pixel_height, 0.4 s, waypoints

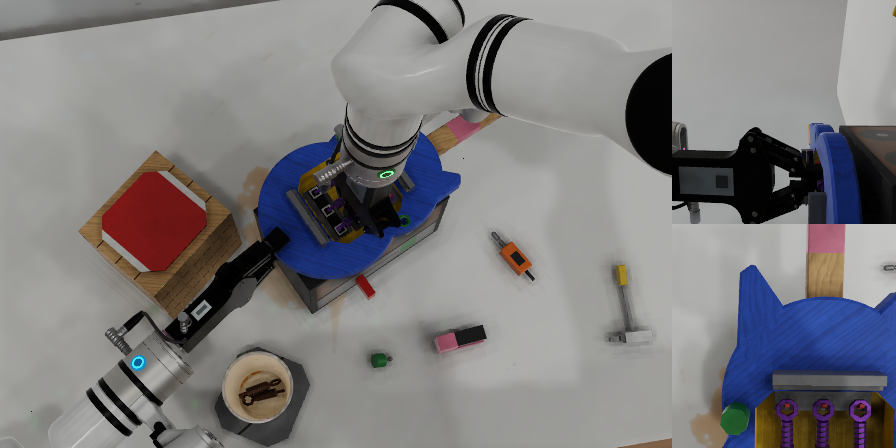R 21 874 272, -7 100 -5, 56 -1 -83, 8. L -59 886 244, 70 0 72, 0 100 0, 18. Camera 1037, 0 96 29, 100 0 0

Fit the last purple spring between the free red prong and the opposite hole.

R358214159506501493492 L276245151500500500482
